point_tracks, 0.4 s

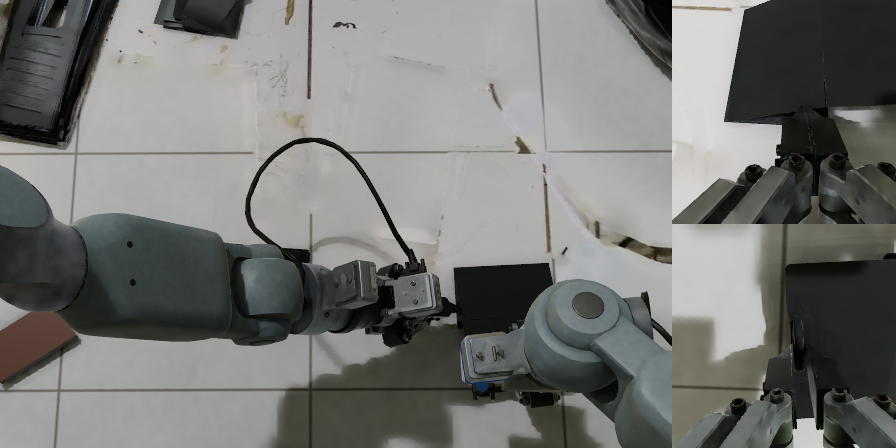R 210 174 1137, 0 26 97, -10 -96 26, 9. L 143 103 1173, 76 10 64, 10 96 -28, 0. Camera 1187, 0 -27 -96
0: (537.5, 361.3, 1.021)
1: (519.3, 386.4, 1.133)
2: (515.6, 361.3, 1.141)
10: (382.8, 304.8, 1.096)
11: (456.8, 318.1, 1.170)
12: (454.5, 301.7, 1.176)

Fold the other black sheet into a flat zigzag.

0: (535.8, 366.2, 1.016)
1: (516.4, 389.0, 1.129)
2: (513.7, 371.7, 1.134)
10: (393.6, 302.0, 1.120)
11: (466.1, 313.7, 1.195)
12: (463.6, 297.7, 1.200)
